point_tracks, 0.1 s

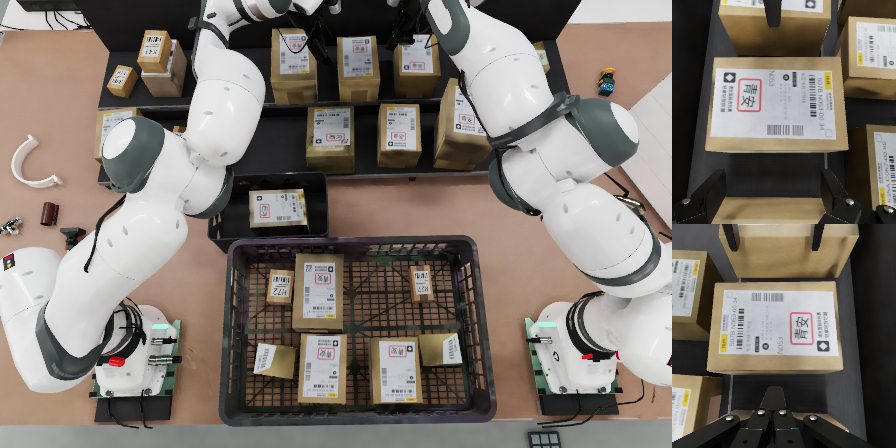R 141 -457 1023, -38 34 86, -4 -93 35, 0. L -20 -446 1026, 40 30 87, 5 94 -35, 79. Camera 1040, -1 -34 -94
0: (417.3, 7.3, 0.920)
1: (391.6, 48.3, 1.019)
2: (390.9, 42.2, 1.026)
10: (306.7, 14.5, 0.922)
11: (328.9, 65.4, 1.009)
12: (327.4, 35.0, 1.044)

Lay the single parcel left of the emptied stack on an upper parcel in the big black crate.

0: (415.3, 10.8, 0.929)
1: (389.9, 50.9, 1.029)
2: (389.2, 44.8, 1.036)
10: (307.4, 18.6, 0.932)
11: (329.7, 68.3, 1.019)
12: (328.1, 37.9, 1.053)
